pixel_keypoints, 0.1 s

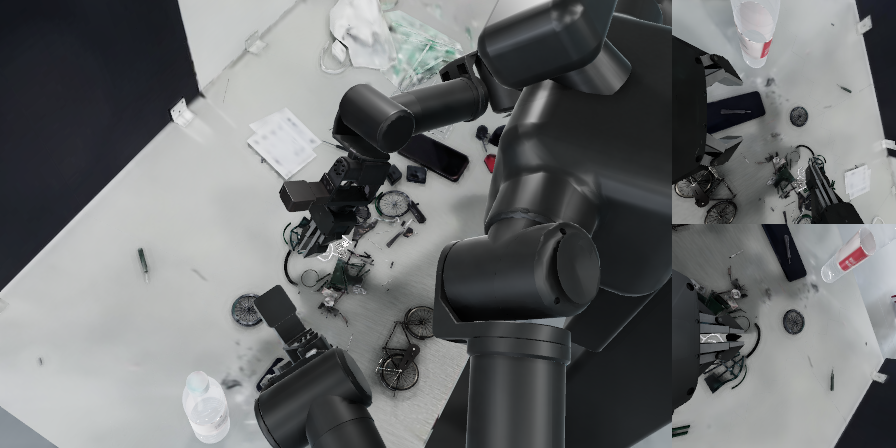R -51 46 1174, -44 67 60, -45 -74 50, 13. L -69 231 994, -27 20 94, 79 -51 34, 80. Camera 1071, 0 -55 -84

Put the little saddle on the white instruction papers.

R501470501476541503470526500 L474714500483685501431741499
